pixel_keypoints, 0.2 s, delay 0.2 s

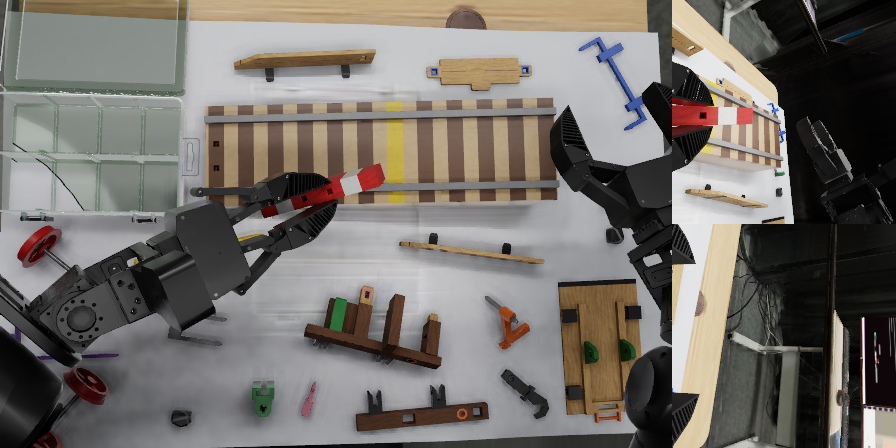R 272 -139 608, -30 -90 33, 95 -27 13, 94. L -17 -27 572, 83 -40 39, 33 91 24, 17. Camera 699, 9 -7 -99

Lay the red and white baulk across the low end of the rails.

L344515490457419464445393477
